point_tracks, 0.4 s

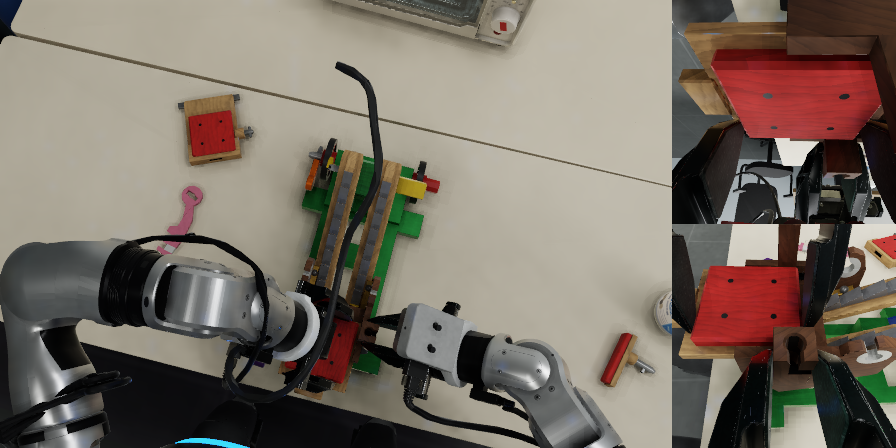R 40 117 676, -83 -10 54, 28 -93 25, 20. L 1 132 675, 47 37 80, 28 -92 26, 66. Camera 808, 0 -26 -97
0: (483.2, 359.5, 0.611)
1: (369.1, 353.1, 0.671)
2: (379.1, 316.3, 0.681)
10: (274.9, 321.1, 0.579)
11: (348.5, 310.1, 0.686)
12: (325.6, 389.4, 0.664)

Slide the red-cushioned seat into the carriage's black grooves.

0: (480.1, 362.9, 0.611)
1: (368.3, 350.1, 0.673)
2: (372.9, 331.6, 0.678)
10: (276.9, 309.6, 0.582)
11: (345.5, 316.2, 0.684)
12: (334.4, 357.8, 0.673)
